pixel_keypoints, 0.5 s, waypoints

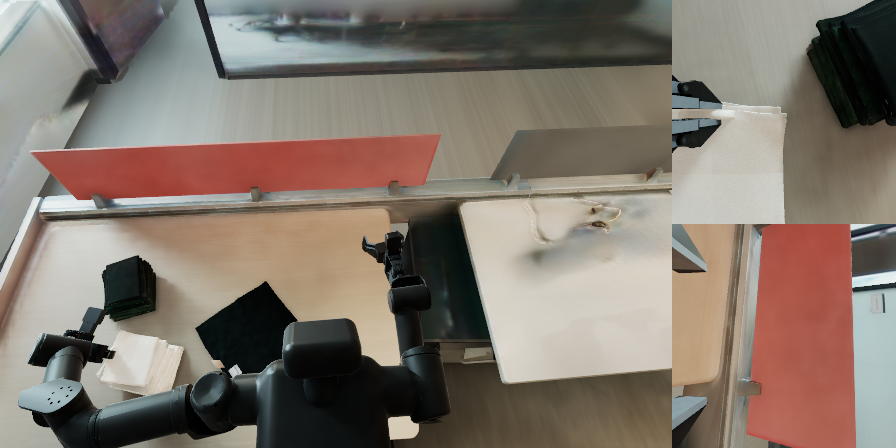R 156 32 1355, -20 -65 73, 98 -17 12, 107. L -755 434 1242, 3 39 92, 98 15 -10, 9. Camera 1402, 0 -52 -85

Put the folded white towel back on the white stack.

L252690501277696501272694500
